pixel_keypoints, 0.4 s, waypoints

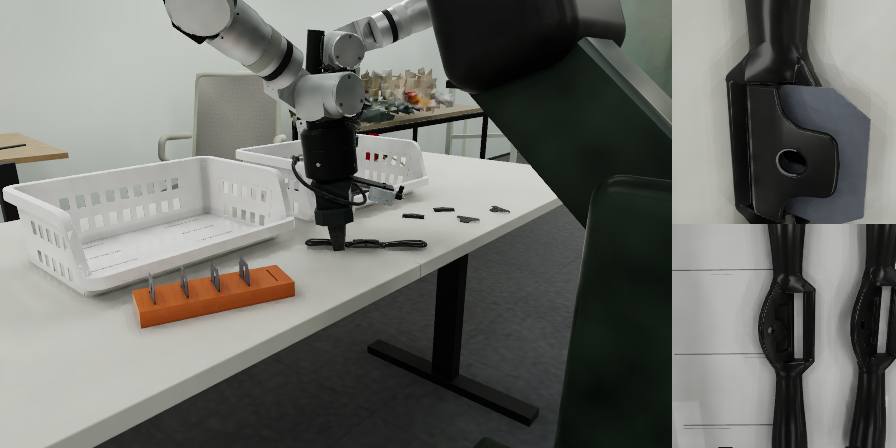R -7 -124 1130, -7 93 36, 69 -22 69, 37. L 3 26 899, 11 95 29, -5 30 -95, 21. Camera 307, 0 -95 -30

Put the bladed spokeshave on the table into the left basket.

R501331500486417498507412502 L494413497501519509502513487
